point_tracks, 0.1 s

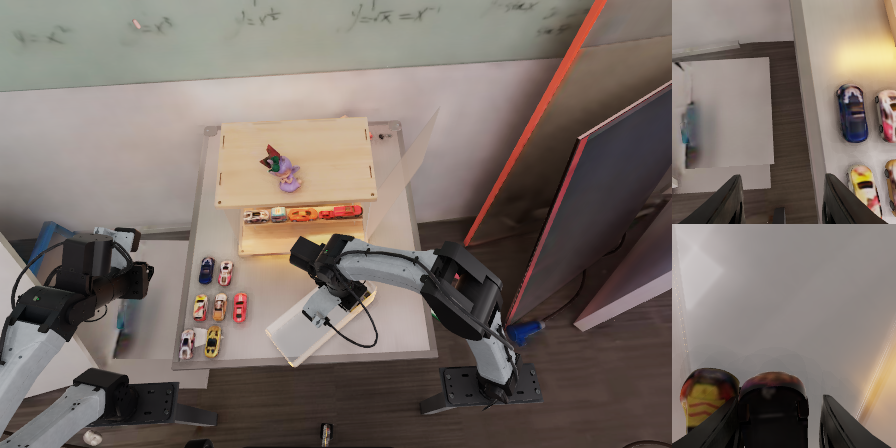R 18 171 965, 8 44 89, -75 -57 35, 39. L -409 97 845, 2 -12 99, 100 5 -2, 40. Camera 956, 1 -47 -88
0: (339.9, 280.1, 0.858)
1: (352.9, 304.2, 0.954)
2: (334.1, 288.4, 0.975)
10: (105.4, 286.5, 0.726)
11: (153.6, 271.2, 0.844)
12: (124.9, 269.8, 0.846)

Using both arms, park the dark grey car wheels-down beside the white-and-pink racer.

0: (340.4, 281.3, 0.863)
1: (354.3, 305.9, 0.958)
2: (335.2, 290.4, 0.980)
10: (105.4, 286.6, 0.726)
11: (153.8, 271.3, 0.844)
12: (124.6, 269.9, 0.846)
